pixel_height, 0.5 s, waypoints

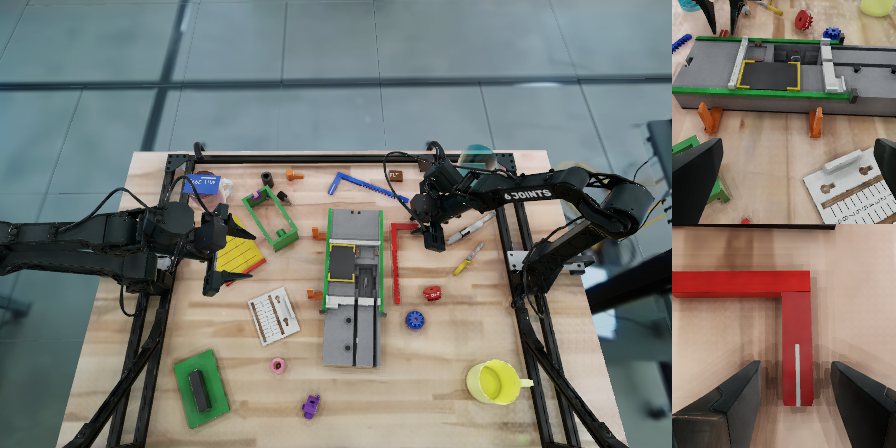R 204 923 420, -51 86 1, 2 0 100, 37. L -189 759 274, 84 54 2, 2 0 -100, 81. Camera 937, -1 91 42, 100 1 0

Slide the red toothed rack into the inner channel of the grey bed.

R414226012500500500463 L249256178500500499500
